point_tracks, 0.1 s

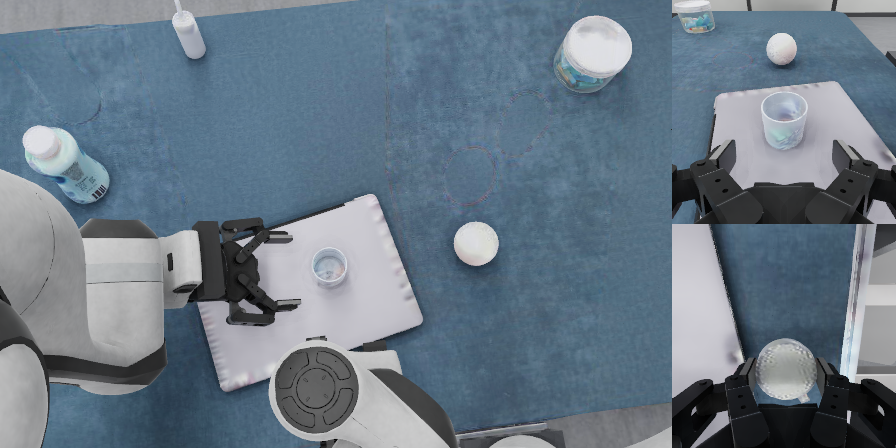R -14 226 808, 1 28 96, 15 95 -28, 52. L -64 66 857, 85 2 52, 15 95 -27, 85. Camera 900, 0 -28 -96
0: (322.7, 392.9, 0.693)
1: (321.2, 367.0, 0.818)
2: (329.1, 422.6, 0.798)
10: (208.6, 272.7, 0.794)
11: (295.5, 307.4, 0.843)
12: (286.0, 235.1, 0.871)

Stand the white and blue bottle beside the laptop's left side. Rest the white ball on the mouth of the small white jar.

0: (322.3, 398.5, 0.707)
1: (322.6, 386.9, 0.827)
2: (326.0, 411.4, 0.818)
10: (199.9, 270.3, 0.769)
11: (287.4, 307.8, 0.823)
12: (278.1, 233.7, 0.852)
